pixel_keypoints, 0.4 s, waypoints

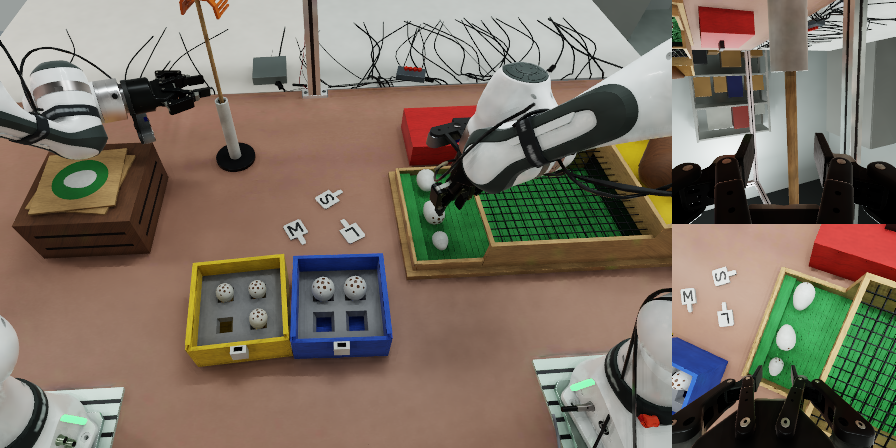R 249 -37 946, -12 56 82, 91 -27 31, 51. L -313 -324 1009, 89 -28 36, -44 -74 51, 50. Camera 869, 0 -60 -80

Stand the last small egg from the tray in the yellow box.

R632456502595501512627502499 L313301401372306418372341428
